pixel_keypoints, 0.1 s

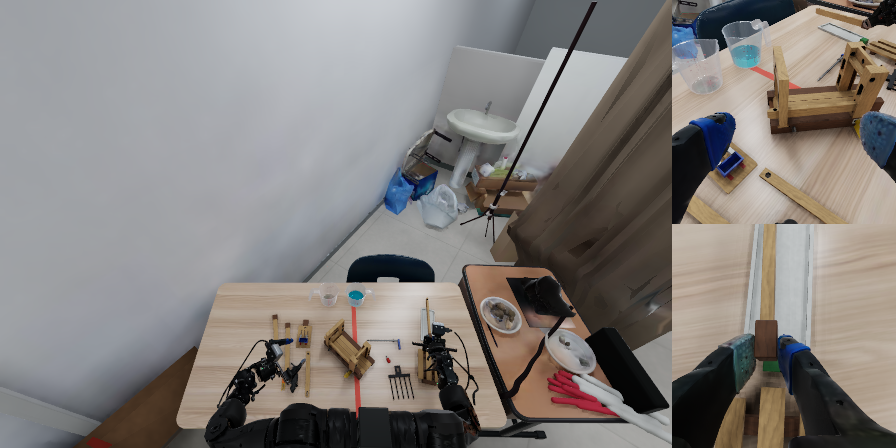R 391 471 1174, 12 -3 99, 99 12 -11, 13. L -137 452 1011, 79 -26 55, 59 57 -57, 79. Camera 1221, 1 -71 -71

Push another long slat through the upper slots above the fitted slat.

R601710456587687459592687462 L431715500470707497454669503
